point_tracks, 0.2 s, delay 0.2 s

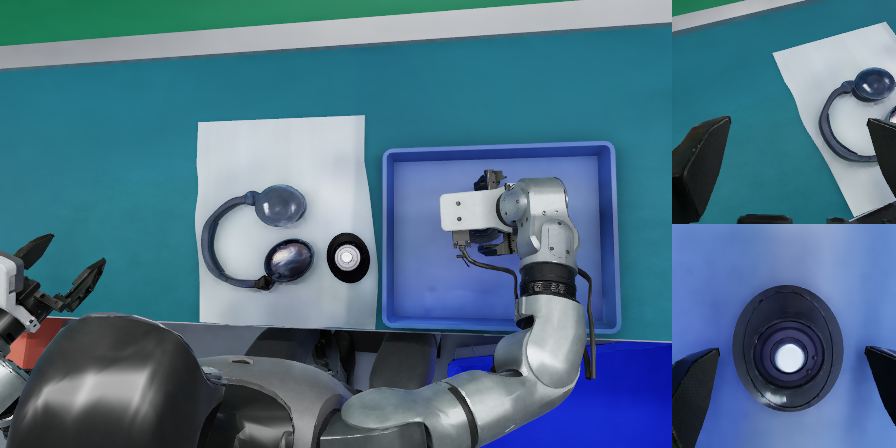R 216 -9 801, -13 10 99, -2 -100 10, 82. L -343 38 705, 44 -68 58, 90 37 -25, 82. Camera 850, -20 -9 -98
0: (519.0, 207.3, 0.683)
1: (483.2, 252.2, 0.796)
2: (480.2, 183.8, 0.806)
10: (-0.9, 326.3, 0.635)
11: (103.9, 268.3, 0.693)
12: (43.2, 238.8, 0.718)

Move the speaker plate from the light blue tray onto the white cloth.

0: (516.2, 208.8, 0.694)
1: (482.9, 253.4, 0.807)
2: (478.9, 186.1, 0.818)
